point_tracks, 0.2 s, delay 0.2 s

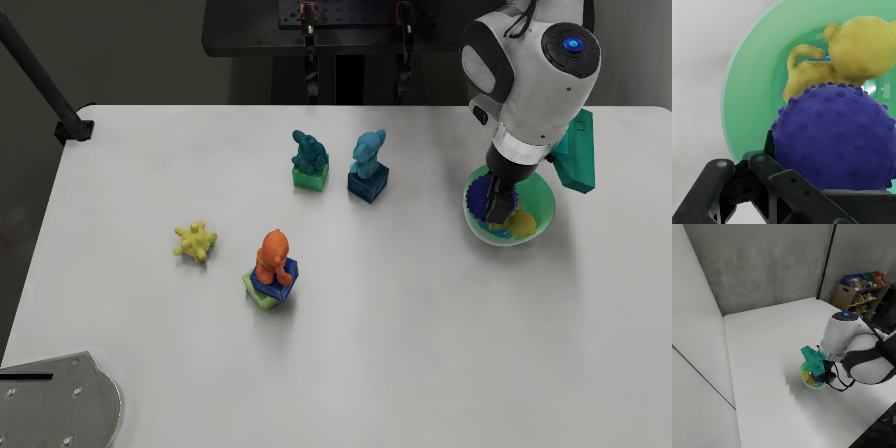R 261 -41 890, -1 45 89, -20 87 -45, 76. Camera 836, 0 -46 -89
0: (511.3, 159.8, 0.783)
1: (491.8, 176.0, 0.911)
2: (487.9, 224.3, 0.868)

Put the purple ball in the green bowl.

0: (512.2, 156.2, 0.778)
1: (492.7, 170.3, 0.909)
2: (488.3, 224.5, 0.861)
